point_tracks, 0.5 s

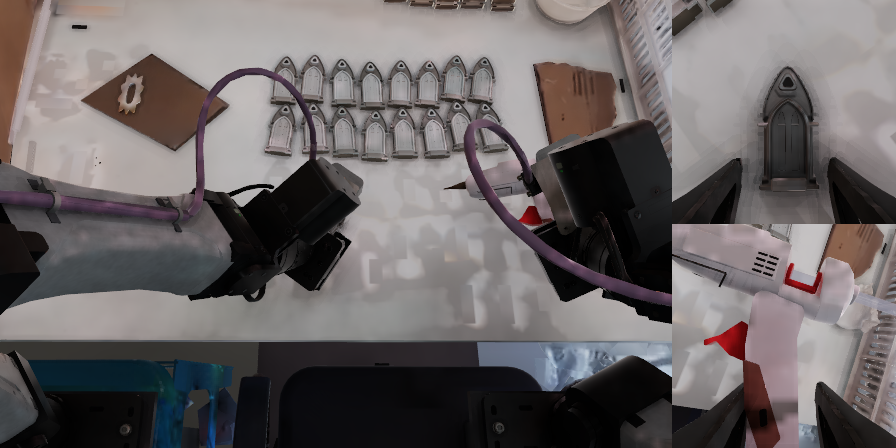R 244 10 571, 15 -11 98, 87 -45 -19, 41. L -29 15 687, 24 -5 97, 81 56 -17, 54. Camera 663, 5 -37 -93
0: (613.8, 252.9, 0.453)
1: (546.6, 246.7, 0.576)
2: (603.3, 220.2, 0.565)
10: (279.4, 243.8, 0.571)
11: (336.6, 253.2, 0.681)
12: (288.7, 219.2, 0.693)

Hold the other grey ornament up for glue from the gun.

0: (613.7, 252.8, 0.453)
1: (565.2, 237.7, 0.573)
2: (583.9, 229.0, 0.569)
10: (280.6, 243.9, 0.573)
11: (338.2, 253.4, 0.683)
12: (290.1, 219.3, 0.696)
